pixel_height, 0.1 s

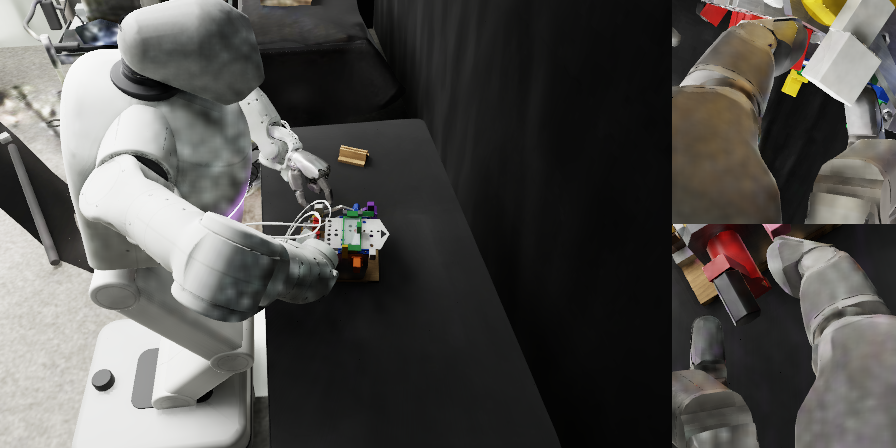R -62 893 712, 28 42 86, 87 -49 -3, 38, tips -49 -72 199, -46 -118 199, -24 -78 97, -5 -82 91, 16 -87 80. L -49 940 950, 18 68 -71, 97 -24 1, 31, tips -46 74 197, -45 113 197, -25 77 99, -5 79 94, 14 83 85. Camera 1058, 0 73 69, 100 0 0

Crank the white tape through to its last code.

R308265165500500500503t500500500l500500500 L316203124500500500503t500500500
